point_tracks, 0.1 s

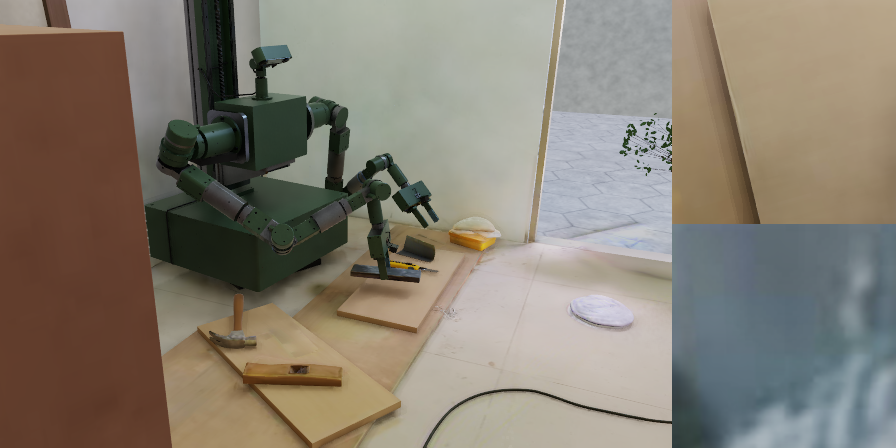R 159 153 1901, 18 94 29, -23 33 -92, 59. L 347 -11 2186, 55 82 -16, -65 30 -70, 64. Camera 885, 0 -94 -34
0: (379.4, 236.7, 1.866)
1: (387.2, 266.7, 1.937)
2: (383.6, 276.6, 1.865)
10: (411.4, 194.8, 2.206)
11: (423.8, 224.6, 2.157)
12: (436.1, 217.8, 2.216)

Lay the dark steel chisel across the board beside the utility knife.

0: (390.7, 233.5, 1.914)
1: (397.9, 265.7, 1.962)
2: (394.3, 270.1, 1.930)
